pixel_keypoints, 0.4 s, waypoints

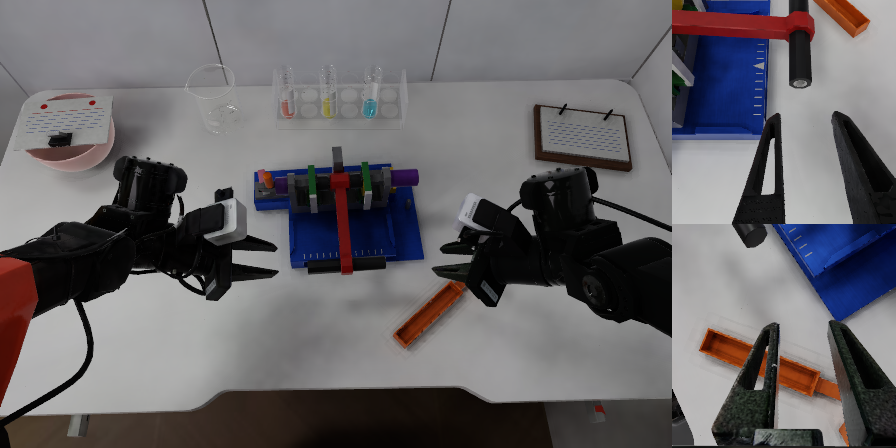R 147 49 635, -64 5 77, 44 -79 42, 27. L -89 49 617, 87 15 46, 9 88 -46, 28. Camera 696, 0 -46 -89

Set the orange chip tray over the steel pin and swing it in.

R725609503643585537665560523 L338538500432578502431532498
